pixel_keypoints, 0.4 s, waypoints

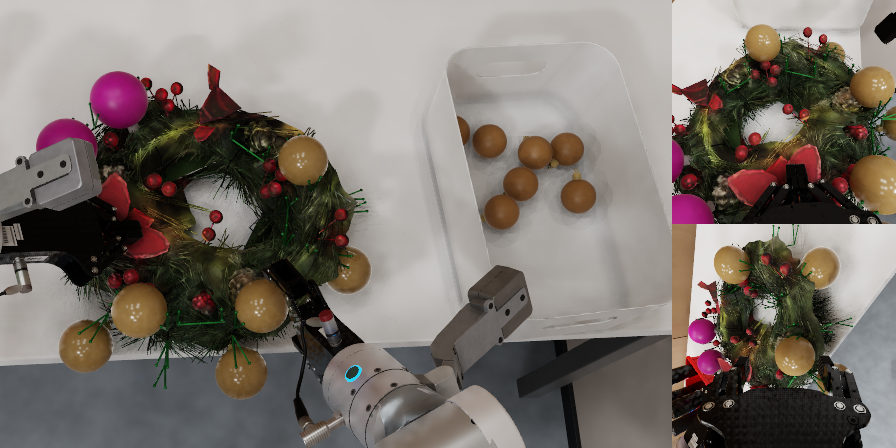R -39 72 748, -41 -27 87, 32 85 41, 67. L -187 8 796, 66 -1 75, 31 91 -27, 1. Camera 855, 17 -36 -92

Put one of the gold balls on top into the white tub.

R499727525422581519459703521 L168538518289556519283519521
